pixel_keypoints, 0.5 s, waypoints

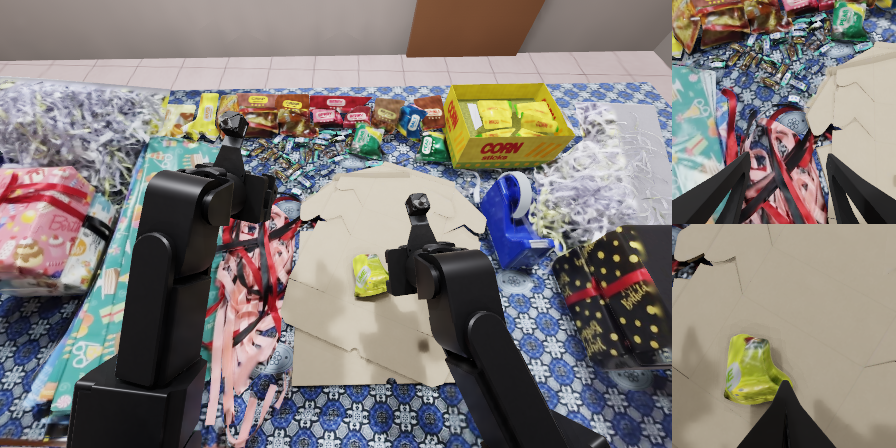R 110 66 508, -16 3 99, 98 -10 16, 0. L -131 -58 492, 18 -19 96, 97 22 -14, 59. Base. Camera 557, 0 -50 -87

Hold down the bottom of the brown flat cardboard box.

R629582529581568520591566521 L408465554469479533426460550 B500500500
